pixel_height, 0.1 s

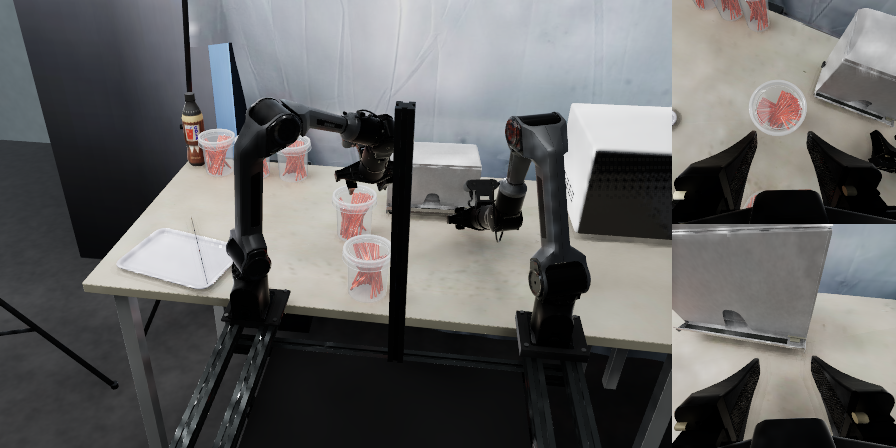R 346 792 1349, -12 49 87, 99 0 13, 65. L 69 665 1274, -13 83 54, 97 -1 25, 64. Camera 836, 0 52 86, 100 0 0

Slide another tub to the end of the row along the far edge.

R470216045500500500499 L365192163500500499499
